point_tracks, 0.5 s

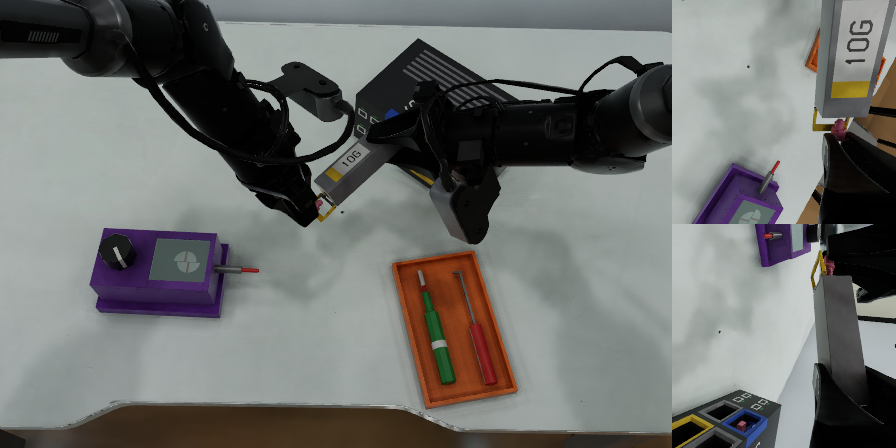R 51 -85 660, -85 -3 52, -42 -55 -72, 24. L -35 -16 643, 41 58 70, 53 48 -70, 9. Camera 707, 1 -48 -88
0: (496.1, 138.8, 0.598)
1: (391.4, 156.4, 0.676)
2: (376.2, 129.4, 0.644)
10: (241.5, 128.6, 0.559)
11: (309.2, 215.2, 0.633)
12: (295.6, 202.4, 0.653)

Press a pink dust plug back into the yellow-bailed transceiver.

0: (496.1, 138.8, 0.598)
1: (387.4, 149.2, 0.667)
2: (380.5, 136.9, 0.653)
10: (243.8, 127.2, 0.562)
11: (309.1, 209.9, 0.640)
12: (299.4, 201.0, 0.654)
